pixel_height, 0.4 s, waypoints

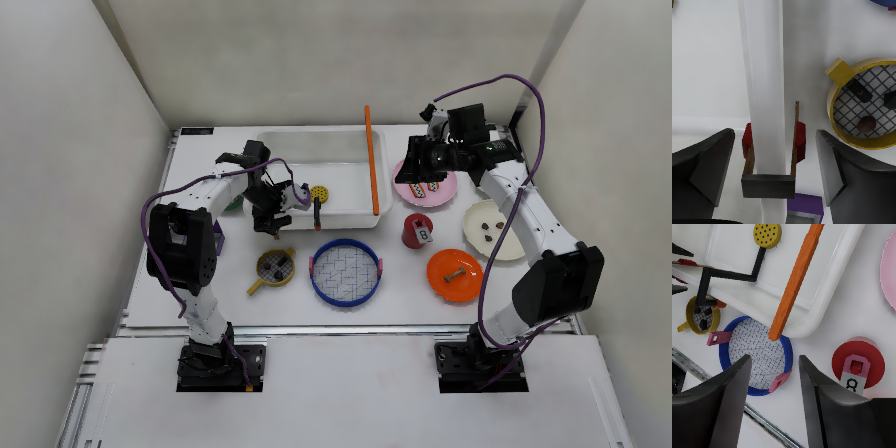R 162 704 560, -56 66 50, 83 41 39, 39. L -161 867 544, 42 90 6, 2 6 -100, 68. Camera 959, 0 85 52, 100 0 0

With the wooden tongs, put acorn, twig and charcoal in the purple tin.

R406177255 L275221088498499501501
